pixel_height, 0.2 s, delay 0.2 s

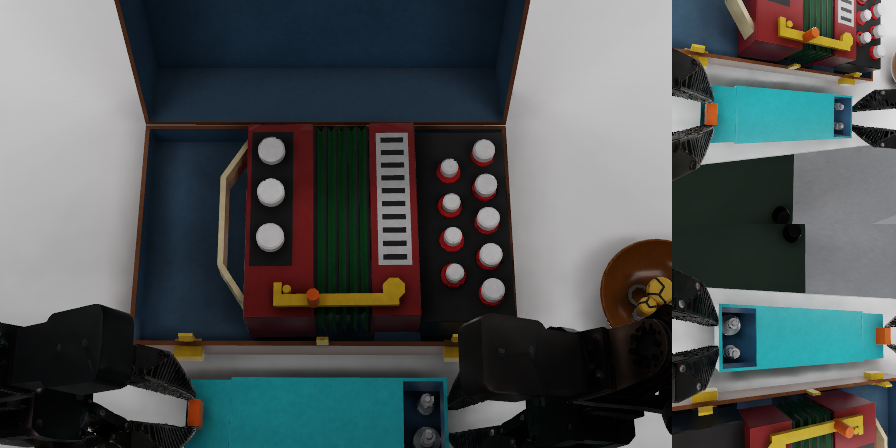R 92 817 142, -50 87 0, 1 0 100, 19. L -134 799 146, 57 82 1, 1 1 -100, 22. Camera 861, -1 93 36, 100 1 0

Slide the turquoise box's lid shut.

R460420044500500500499 L216413062500501500491
